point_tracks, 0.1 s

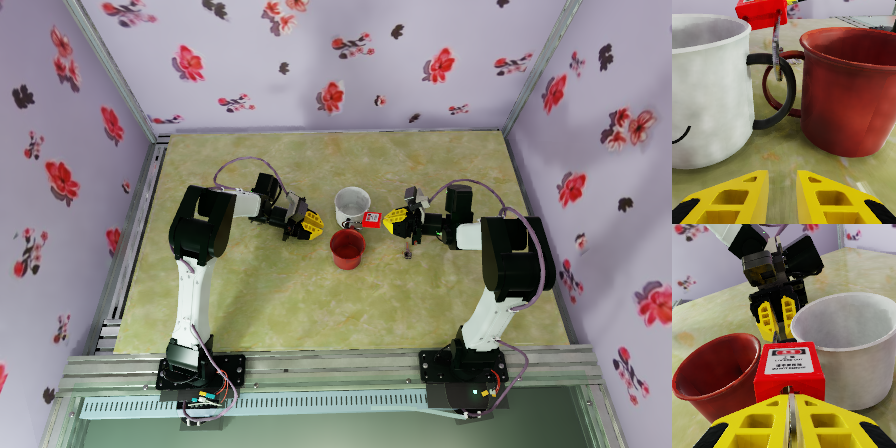R 133 -8 984, -96 -8 25, 24 -70 68, 3. L -47 11 1051, 96 26 6, -20 84 -51, 14. Camera 947, 0 -51 -86
0: (436.3, 224.8, 0.954)
1: (387.3, 224.0, 0.977)
2: (388.7, 217.8, 0.992)
10: (276.1, 216.5, 1.044)
11: (317.4, 233.5, 1.042)
12: (320.2, 222.9, 1.059)

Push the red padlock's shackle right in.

0: (434.0, 229.1, 0.969)
1: (385.8, 227.0, 0.987)
2: (386.7, 225.2, 1.006)
10: (277.9, 211.6, 1.025)
11: (320.3, 227.9, 1.017)
12: (323.2, 216.6, 1.033)
